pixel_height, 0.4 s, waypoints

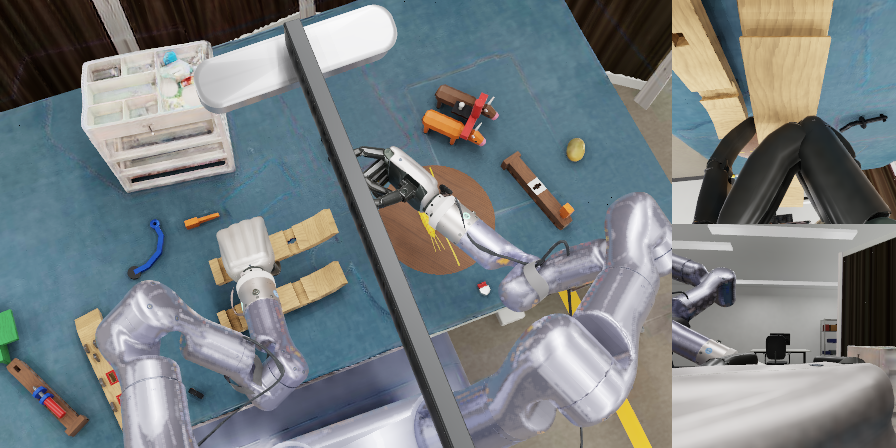R 23 1026 454, -88 -39 -26, -28 -1 96, 52, tips -16 92 122, -32 130 144, -31 74 86, -43 74 67, -58 71 57. L -113 1168 392, 50 83 27, -35 -9 93, 43, tips 22 92 123, 45 124 144, 34 77 77, 47 83 63, 62 81 51. Camera 1262, 0 94 35, 100 0 0

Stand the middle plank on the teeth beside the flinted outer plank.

R351185234500499499506t500500499i500499500m500500500 L266261063484495520457i500501500
